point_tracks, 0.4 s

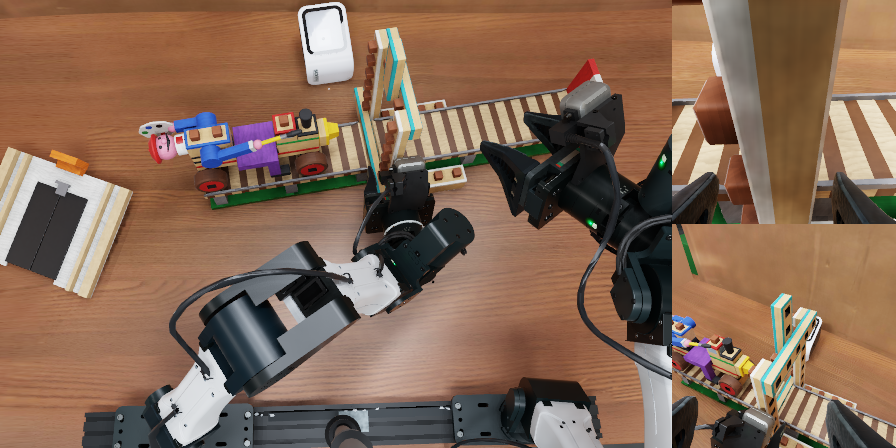R 183 -92 591, -60 -61 52, 79 -54 28, 57. L 81 -81 887, -16 -81 57, 99 -14 7, 52. Camera 910, 1 -31 -95
0: (607.1, 203.7, 0.529)
1: (483.5, 155.5, 0.581)
2: (535.5, 118.6, 0.602)
10: (404.6, 235.4, 0.819)
11: (409.9, 169.9, 0.890)
12: (365.0, 175.9, 0.884)

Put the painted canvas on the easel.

0: (607.1, 203.5, 0.529)
1: (483.3, 155.6, 0.581)
2: (535.6, 118.5, 0.602)
10: (410.4, 257.8, 0.778)
11: (414.8, 185.3, 0.845)
12: (367.0, 193.6, 0.841)
